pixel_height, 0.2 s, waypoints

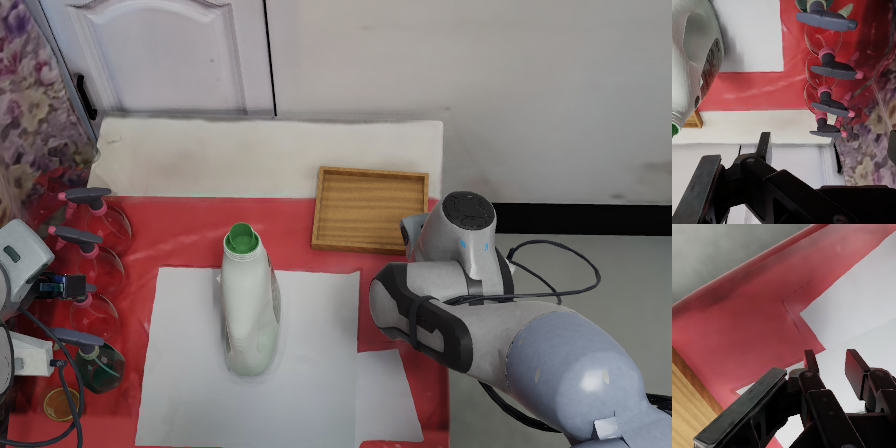R 125 1256 563, -13 99 0, -47 -6 -88, 29. L -399 1025 512, 4 88 48, -100 3 3, 87. Camera 1420, 0 86 51, 100 0 0

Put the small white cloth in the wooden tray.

R398318134492482498499 L044283395500500500501
